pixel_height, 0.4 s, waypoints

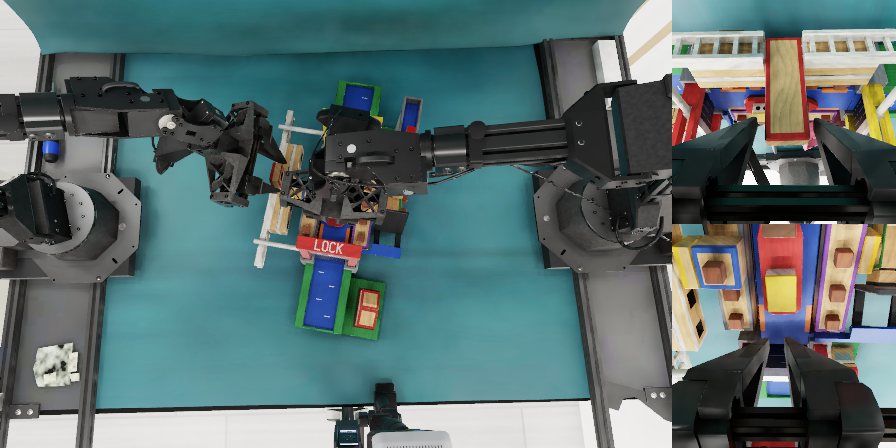R -6 667 154, -4 100 -9, 98 3 -18, 11. L -99 646 218, 51 86 -9, 17 0 99, 43. Camera 800, 0 98 21, 100 0 0

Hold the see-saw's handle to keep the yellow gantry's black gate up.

R335219124500499497499 L274174154500500500502
